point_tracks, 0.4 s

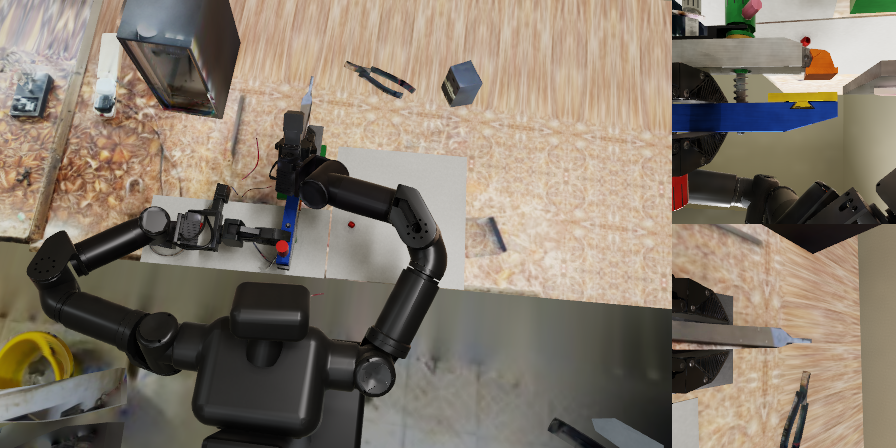R -95 -253 1429, 7 -54 84, 99 12 -1, 29. L -128 37 1339, 99 10 -2, 1 -29 -96, 26. Camera 1445, 0 -28 -96
0: (295.4, 150.0, 1.328)
1: (292.7, 130.6, 1.430)
2: (310.3, 132.8, 1.429)
10: (239.9, 233.8, 1.342)
11: (285.5, 236.1, 1.317)
12: (287.0, 240.7, 1.361)

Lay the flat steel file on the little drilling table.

0: (295.3, 150.4, 1.328)
1: (289.9, 130.6, 1.429)
2: (312.9, 133.4, 1.429)
10: (239.9, 233.8, 1.342)
11: (285.9, 237.4, 1.330)
12: (286.6, 239.5, 1.349)
